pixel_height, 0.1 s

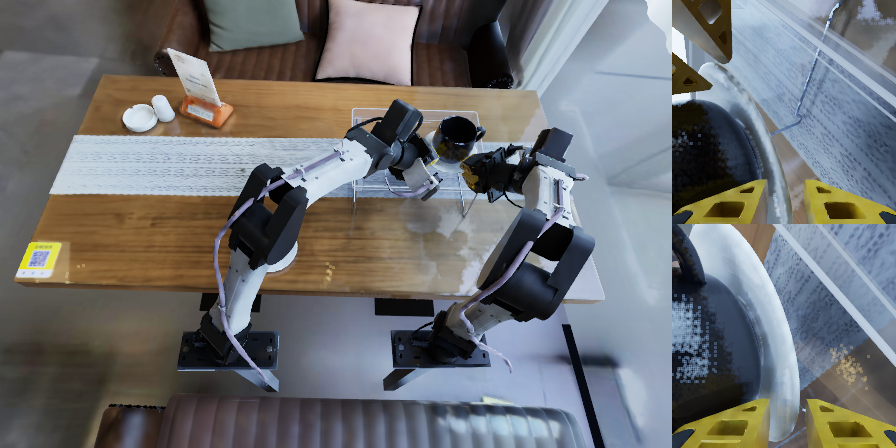R 316 710 522, -47 63 62, 36 78 -52, 15. L 229 711 541, 73 62 29, -58 78 -24, 15. Camera 873, 2 88 47, 100 -2 0

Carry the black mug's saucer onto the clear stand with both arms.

R481168196505502497499 L415152197497491498500
